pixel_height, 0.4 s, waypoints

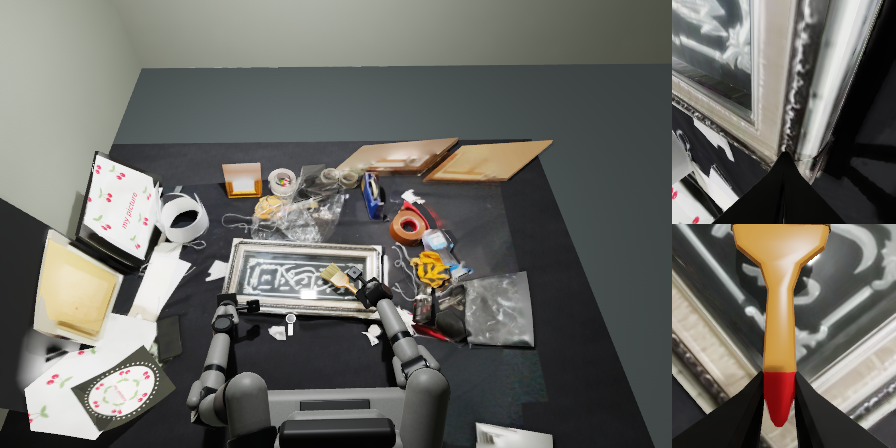R 104 1407 626, -29 92 25, 67 1 74, 20. L -382 1421 601, -16 83 54, 6 56 -83, 0. Camera 1462, 0 83 56, 100 -1 0

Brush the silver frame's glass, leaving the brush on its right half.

R357291053504499504480 L230307031496500499500
